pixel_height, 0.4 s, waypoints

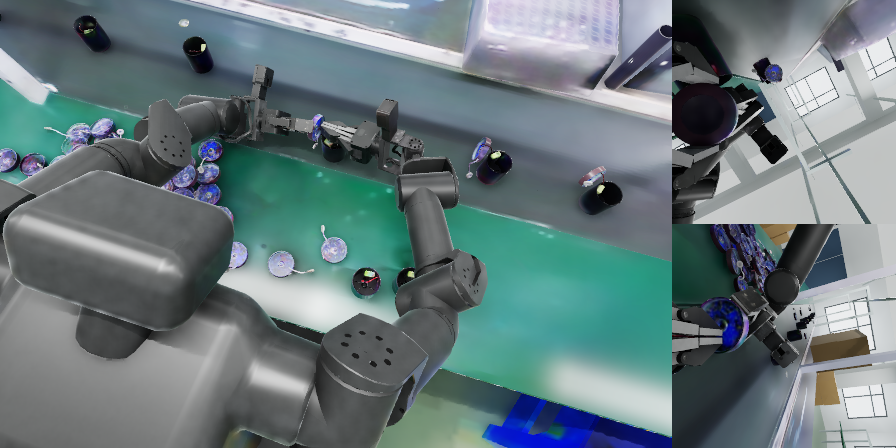R -8 833 484, -88 18 44, 47 20 86, 2. L -39 830 486, 95 -21 -25, -30 -87 -39, 60. Camera 921, 1 96 29, 100 -1 0

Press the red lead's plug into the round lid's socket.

R325129087500500500498 L315129091499501500459
